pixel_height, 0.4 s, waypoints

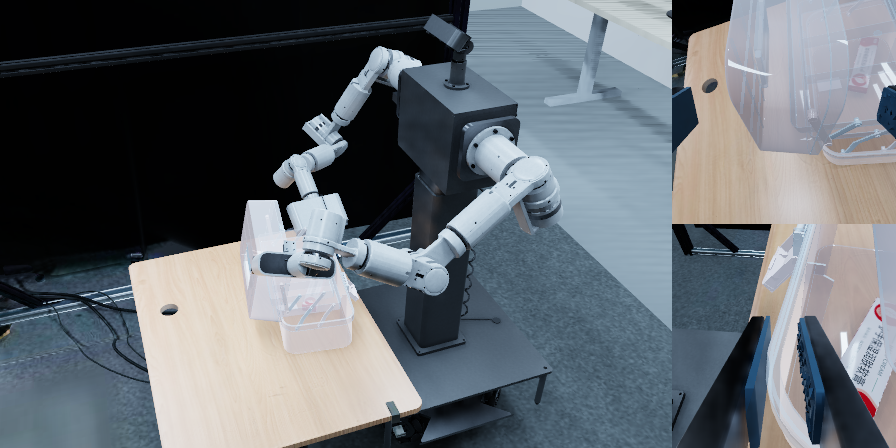R -6 1184 1571, 35 51 -79, -91 -2 -41, 13. L -130 975 1242, -29 62 73, 95 23 18, 93. Camera 1279, 0 56 83, 100 0 0

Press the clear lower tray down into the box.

R334255095500500500489 L276267298498497496501
